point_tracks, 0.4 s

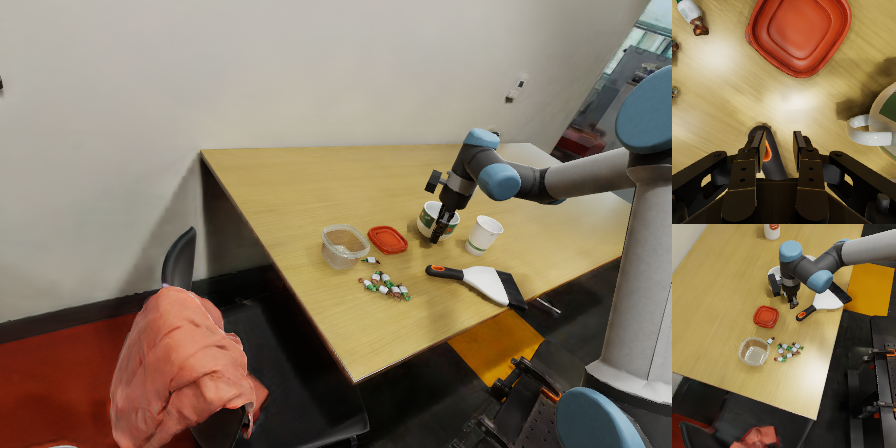R 276 29 1098, -24 79 56, 36 -46 81, 27. Camera 661, 29 -78 -56
0: (453.7, 198.3, 1.031)
1: (434.7, 238.5, 1.079)
2: (437.3, 230.4, 1.117)

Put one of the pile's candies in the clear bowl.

0: (421.4, 230.2, 0.928)
1: (399.9, 272.3, 0.976)
2: (404.1, 262.2, 1.014)
